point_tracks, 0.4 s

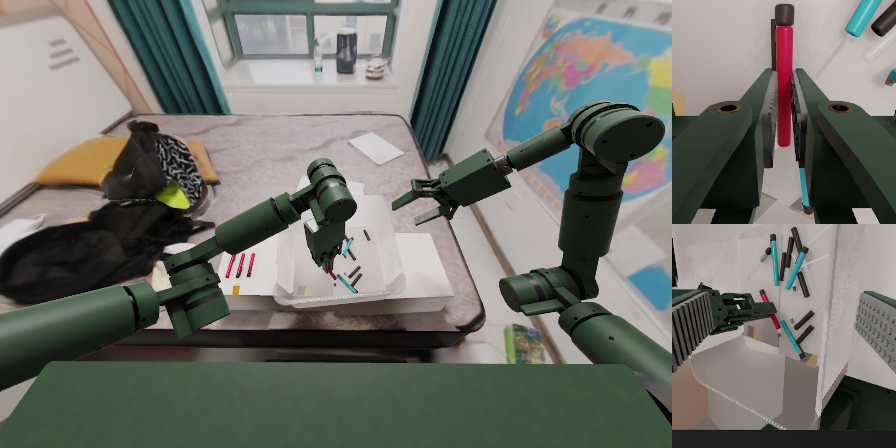R 172 -24 575, -64 39 66, 77 38 52, 83. L -25 129 688, 0 65 76, 81 -45 38, 8. Base. Head 0 50. Camera 756, 0 -65 -76
0: (450.9, 191.6, 0.495)
1: (391.4, 205.9, 0.549)
2: (416.5, 222.5, 0.602)
10: (326.3, 243.3, 0.597)
11: (331.4, 264.4, 0.693)
12: (323.7, 269.2, 0.683)
base: (0.000, 0.000, 0.000)
head: (0.000, 0.872)

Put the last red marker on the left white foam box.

0: (450.9, 191.7, 0.496)
1: (391.2, 205.8, 0.548)
2: (416.7, 222.7, 0.602)
10: (325.9, 239.0, 0.582)
11: (330.6, 261.5, 0.678)
12: (324.1, 265.6, 0.669)
head: (0.000, 0.870)
